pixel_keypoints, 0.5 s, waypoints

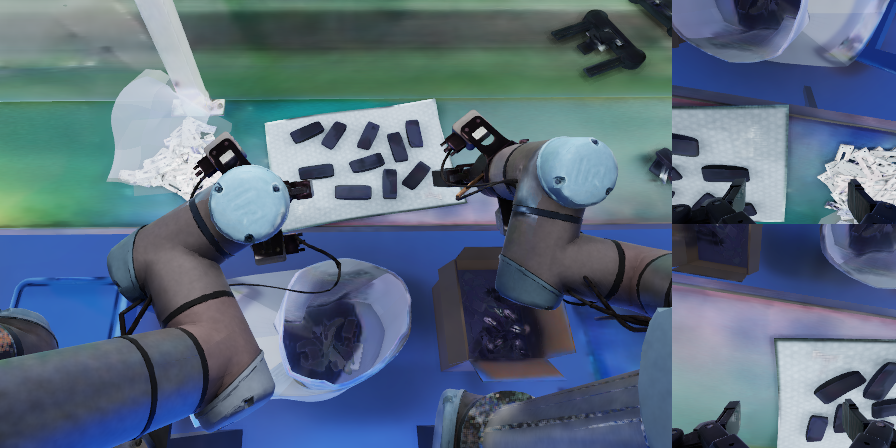R 228 -93 758, -10 -13 99, -98 16 -8, 87. L -117 -52 722, -11 -11 99, -98 15 -9, 87. Camera 727, 1 -41 -91

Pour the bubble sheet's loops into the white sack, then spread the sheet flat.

R660423500 L431472512403470510465457510
